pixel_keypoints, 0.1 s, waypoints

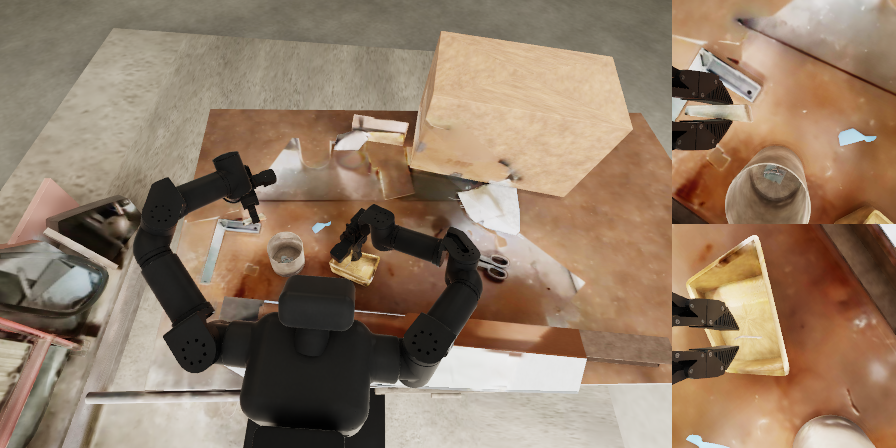R 58 122 1361, -3 51 86, -78 -55 30, 21. L -303 -23 1312, -3 51 86, 43 79 -45, 19. Camera 1297, 2 -51 -86

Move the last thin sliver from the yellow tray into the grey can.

R518526501521553499510542502 L413464500420494504419488497
